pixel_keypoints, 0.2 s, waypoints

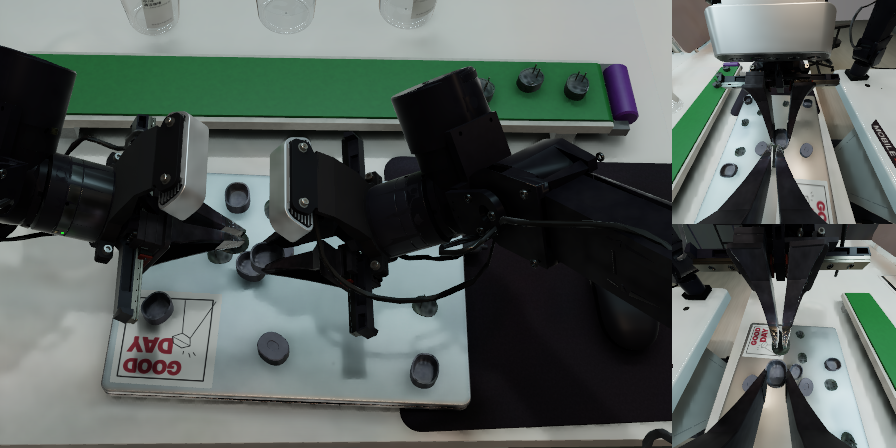R -48 26 679, -86 27 43, -3 -87 49, 23. L -86 9 656, 85 22 47, 3 88 -47, 7. Camera 724, 5 -48 -87

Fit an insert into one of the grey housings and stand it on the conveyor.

R574490499443564509443532492 L268487526420541508420508503
